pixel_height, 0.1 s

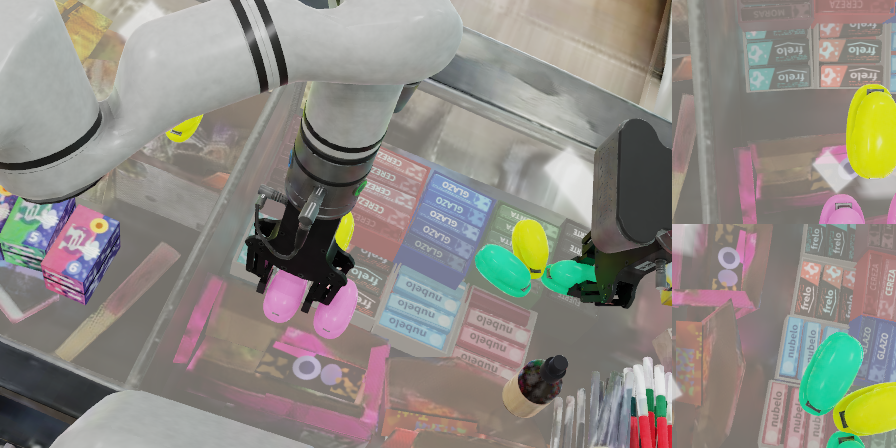R 374 688 383, -13 98 15, 11 -14 98, 23. L 93 691 345, -3 100 -9, 94 0 -35, 38. Camera 709, 17 85 51, 98 -19 0

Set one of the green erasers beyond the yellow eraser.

R582274025500500500477 L289286023500500500501
